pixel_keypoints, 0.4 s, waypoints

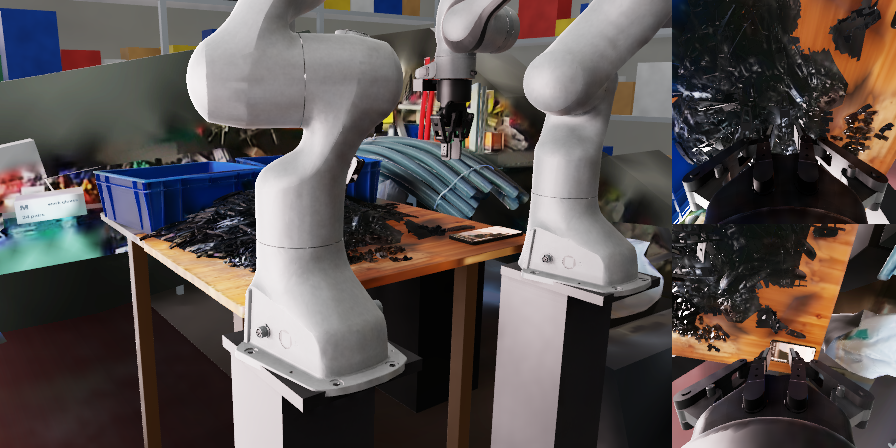R 258 -163 1344, 0 98 22, 72 -15 68, 30. L -2 -77 1325, -12 93 34, 69 32 -65, 32. Camera 337, 0 -97 -23

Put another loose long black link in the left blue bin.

R617309500609392501620390498 L508373500511459499493447502
